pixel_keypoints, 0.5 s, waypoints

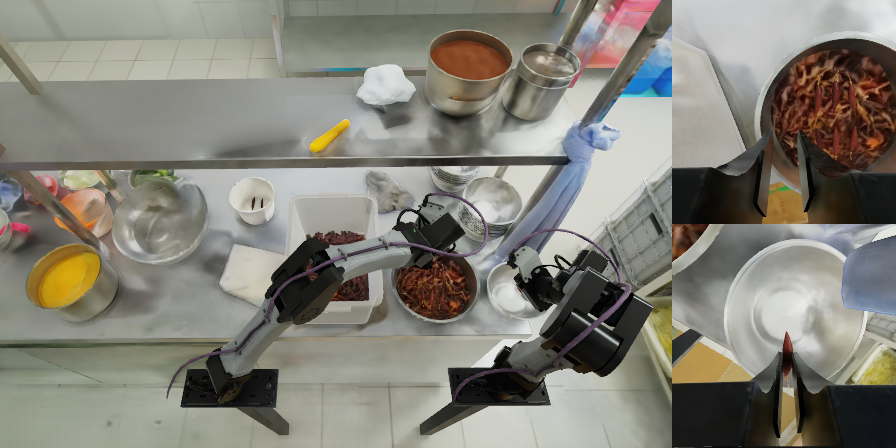R 488 180 1021, -18 1 98, 77 -62 15, 9. L 201 82 1029, 17 -7 98, 95 28 -14, 23. Camera 1087, -2 -54 -84

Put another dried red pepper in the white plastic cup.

R723617500686609500692601499 L590566560600561550582550554
